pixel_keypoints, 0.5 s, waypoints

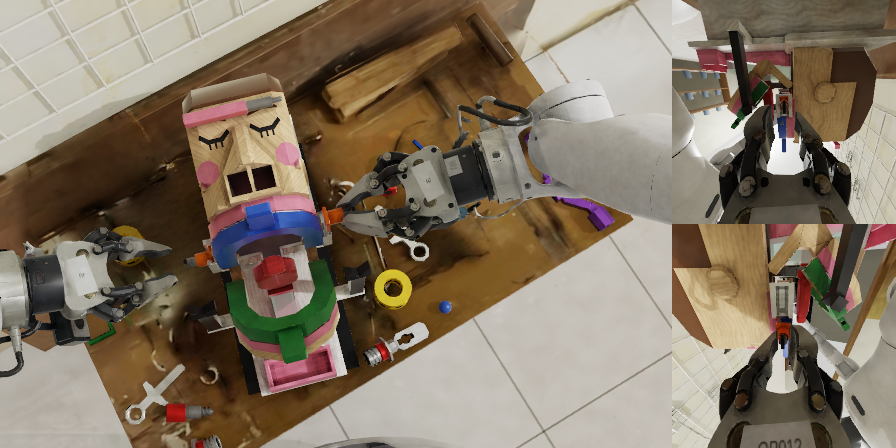R 10 -11 920, -94 30 15, 26 93 -25, 13. L -180 45 945, 88 -12 47, -25 -94 24, 27. Camera 1114, 0 -26 -97

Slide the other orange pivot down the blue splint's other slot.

R617433503503472502509499506 L216589500326529501336598499
